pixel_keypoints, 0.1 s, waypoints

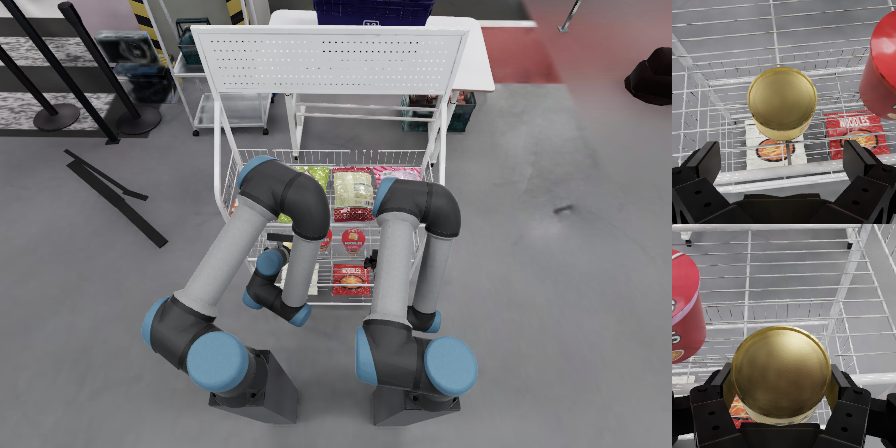R 174 133 1374, 6 -24 97, 100 6 -5, 59. L -187 104 1380, 6 -5 100, 99 9 -6, 85. Camera 1033, 0 -53 -85

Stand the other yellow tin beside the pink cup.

R548567503541549501550549503 L445547500466543499438538500
